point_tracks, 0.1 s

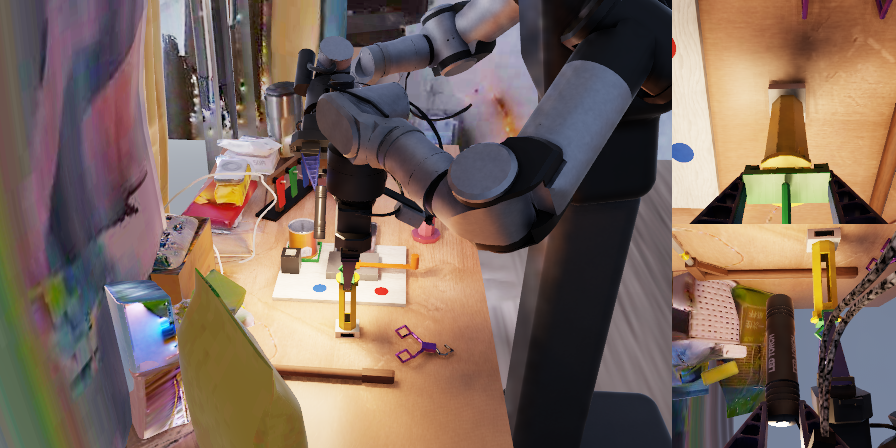R -25 -66 1238, -7 87 -49, 100 4 -7, 20. L 20 82 1133, 0 86 51, -2 51 -86, 48. Camera 759, 0 -86 -51
0: (327.0, 131.2, 1.297)
1: (310.6, 186.1, 1.239)
2: (333.2, 186.9, 1.237)
10: (349.6, 209.9, 1.073)
11: (348.4, 287.7, 1.104)
12: (348.6, 263.6, 1.163)

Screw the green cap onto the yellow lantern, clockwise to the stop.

0: (327.1, 131.2, 1.297)
1: (316.3, 186.3, 1.239)
2: (327.7, 186.7, 1.237)
10: (350.3, 208.6, 1.073)
11: (349.4, 278.6, 1.122)
12: (349.5, 269.6, 1.144)
